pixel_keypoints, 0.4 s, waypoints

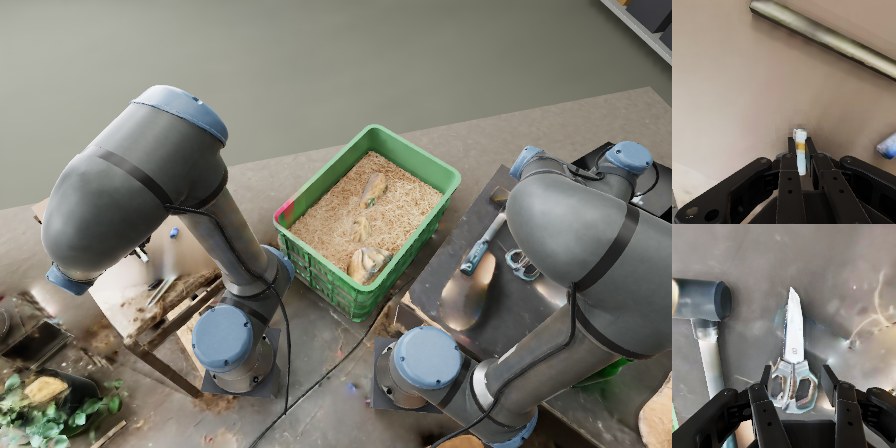R 583 24 1023, -3 51 86, 77 56 -31, 52. L -542 78 1047, -3 51 86, 74 -57 36, 12. Camera 973, 2 -51 -86

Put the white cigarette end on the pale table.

R739477500701501501728526499 L283504483312529489293546481
